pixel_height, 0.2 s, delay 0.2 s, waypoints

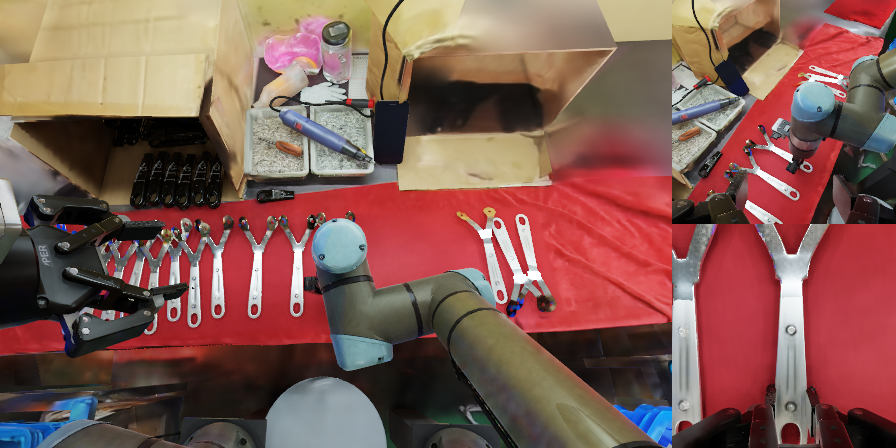R -4 771 152, -1 100 0, 100 1 3, 25. L -179 353 102, 53 78 32, 52 -1 -85, 71. Camera 788, -1 93 37, 100 1 0

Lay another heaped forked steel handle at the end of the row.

R338292018500500500516 L164260436500500500499
